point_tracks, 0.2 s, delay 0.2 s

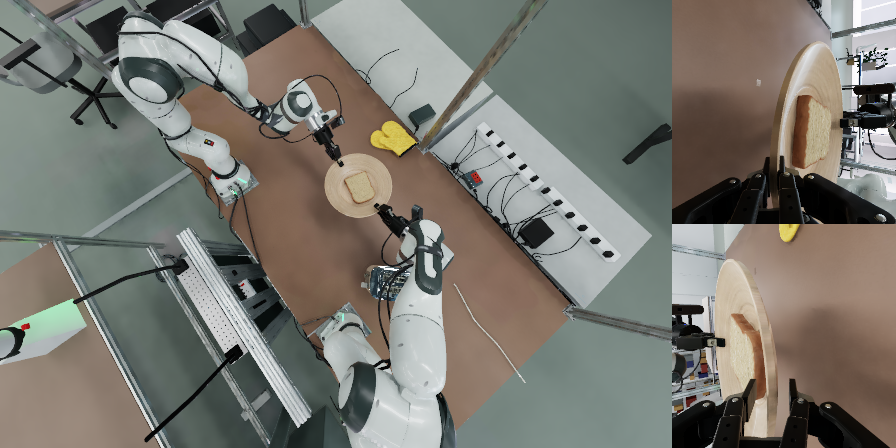R 183 -67 859, -51 -57 65, 32 57 75, 36. L 20 -277 902, 52 76 40, 32 26 -91, 10. Camera 1094, 1 -17 -99
0: (397.0, 224.1, 0.781)
1: (376.5, 204.6, 0.838)
2: (378.6, 212.6, 0.880)
10: (326.3, 140.0, 0.855)
11: (341.4, 164.0, 0.889)
12: (339.2, 164.1, 0.916)

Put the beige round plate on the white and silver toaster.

0: (396.0, 222.6, 0.787)
1: (375.7, 203.4, 0.844)
2: (377.8, 211.3, 0.886)
10: (326.3, 140.0, 0.855)
11: (341.0, 164.0, 0.893)
12: (339.6, 164.1, 0.912)
